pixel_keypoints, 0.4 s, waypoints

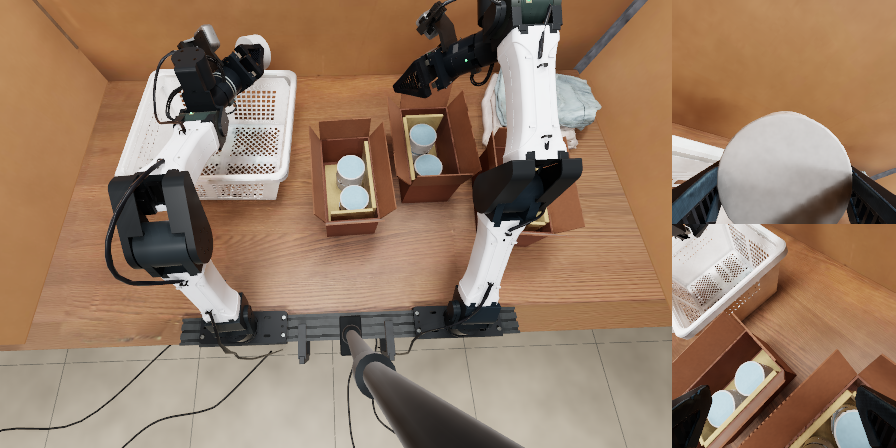R 152 -298 642, -67 0 74, 60 -59 54, 90. L -191 -371 698, 35 -80 49, 74 -8 -67, 72. Camera 790, 0 -34 -94

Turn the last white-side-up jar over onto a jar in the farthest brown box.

R631242426550266386578275439 L394297404437225376426238354
